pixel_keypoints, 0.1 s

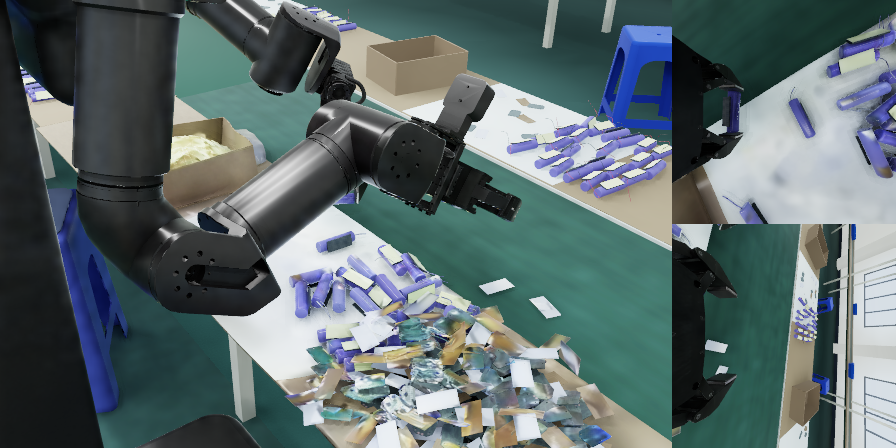R 212 -33 1076, 58 21 79, 70 37 -61, 107. L -1 -45 1300, -1 83 56, -100 4 -8, 66. Camera 655, 0 -86 -51

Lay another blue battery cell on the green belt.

L511364510489451519531450515
